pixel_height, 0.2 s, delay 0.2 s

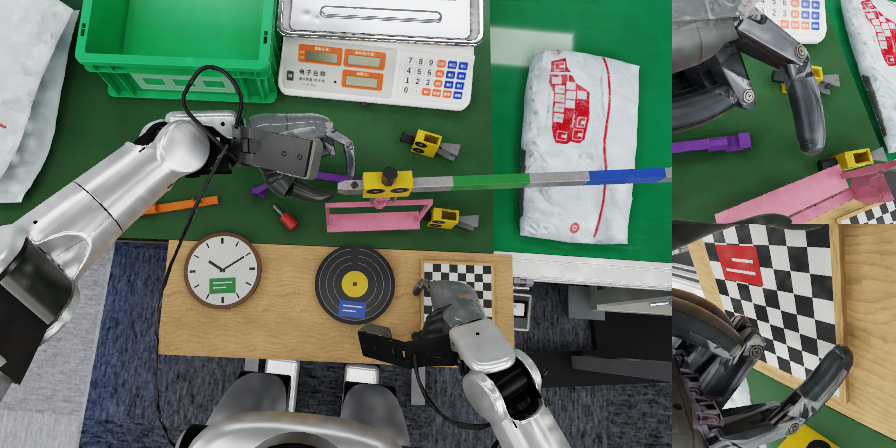R 132 873 37, -1 98 -19, 10 19 98, 59, tips 74 120 121, 70 161 133, 26 100 80, 22 99 84, 8 124 87. L 5 680 196, 65 50 -58, -67 2 -74, 30, tips 41 -132 115, 23 -139 147, -11 -109 87, -17 -112 85, -26 -133 88. Camera 908, 0 98 20, 100 0 0

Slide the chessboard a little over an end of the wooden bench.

R417314023500500500499t500500500i500500500 L340184228500500500504t500500500i500500500
